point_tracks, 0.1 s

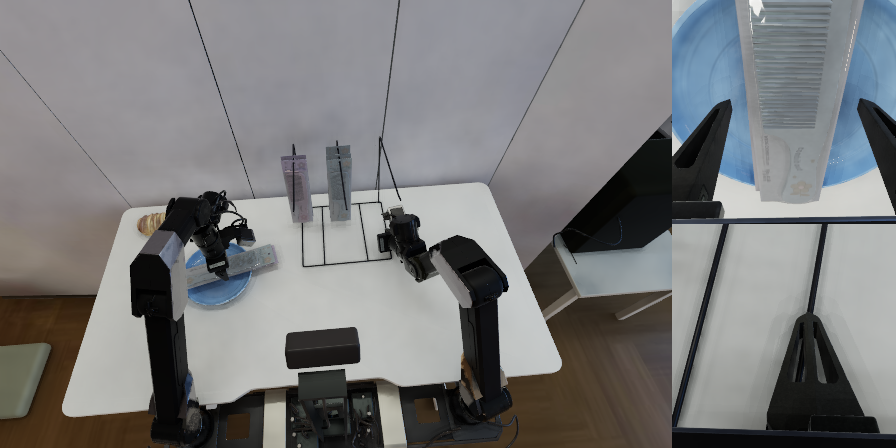R 155 22 1053, -20 -32 93, 97 -20 14, 0. L -306 109 955, 2 55 84, 34 78 -52, 83. Camera 903, -2 -56 -83
0: (403.1, 246.5, 0.942)
1: (384.7, 232.1, 1.052)
2: (391.1, 230.8, 1.054)
10: (209.2, 241.8, 0.855)
11: (226.7, 280.5, 0.929)
12: (220.1, 248.6, 0.982)

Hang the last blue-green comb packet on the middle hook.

0: (403.6, 252.1, 0.953)
1: (386.1, 240.5, 1.066)
2: (392.3, 239.1, 1.069)
10: (210.7, 243.0, 0.862)
11: (227.8, 281.6, 0.935)
12: (220.9, 250.0, 0.989)
